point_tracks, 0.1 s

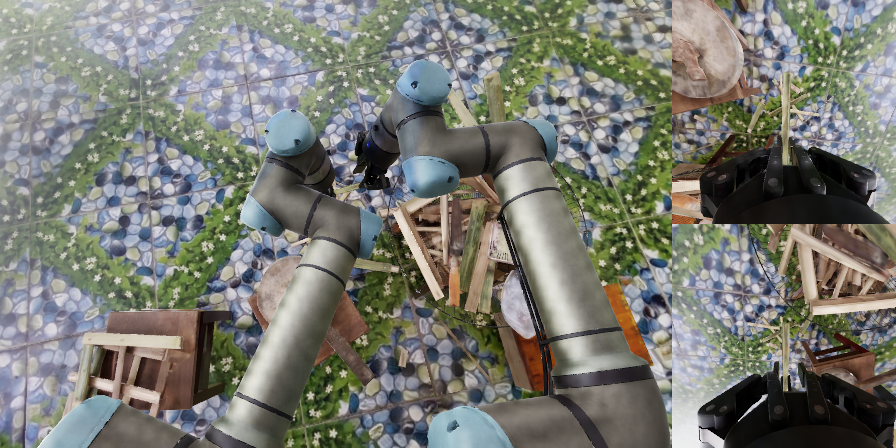R 58 -106 809, -25 34 91, 29 92 -26, 34. L -15 -76 853, 19 21 96, -29 -92 26, 12. Camera 1180, 0 -27 -96
0: (380.5, 149.6, 0.700)
1: (357.8, 167.0, 0.816)
2: (365.2, 187.8, 0.802)
10: (317.8, 175.4, 0.738)
11: (327.8, 186.5, 0.857)
12: (331.7, 198.5, 0.848)

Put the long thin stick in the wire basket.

0: (378.8, 151.8, 0.710)
1: (356.7, 168.8, 0.826)
2: (363.9, 189.3, 0.812)
10: (317.9, 175.1, 0.736)
11: (328.7, 188.3, 0.854)
12: (331.1, 195.8, 0.848)
